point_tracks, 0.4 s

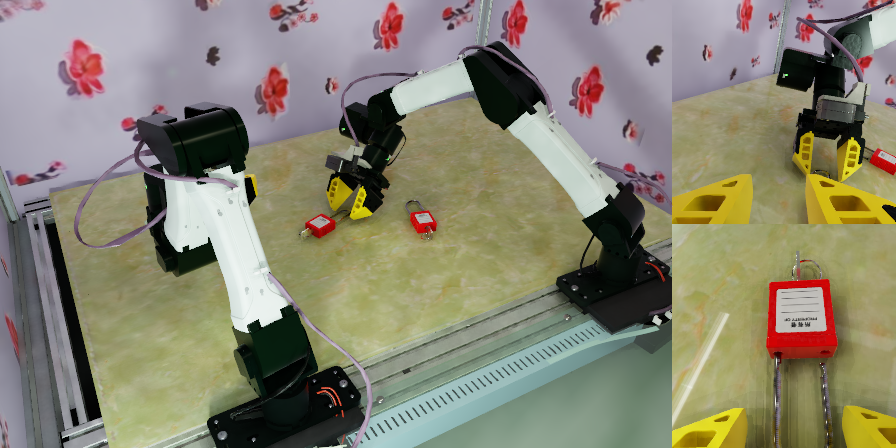R 18 -30 1202, -50 86 -11, -73 -35 59, 47. L -160 -78 1071, 62 -48 62, 76 19 -61, 26. Camera 693, 0 -81 -58
0: (375.2, 157.3, 1.216)
1: (358.0, 214.6, 1.182)
2: (332.9, 203.3, 1.221)
10: (192.6, 211.3, 0.996)
11: (254.0, 181.5, 1.057)
12: (236.4, 177.6, 1.085)

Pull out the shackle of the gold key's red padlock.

0: (382.9, 129.8, 1.204)
1: (364.6, 186.7, 1.171)
2: (338.6, 175.0, 1.208)
10: (192.7, 211.3, 0.996)
11: (254.2, 181.5, 1.056)
12: (236.4, 177.6, 1.085)
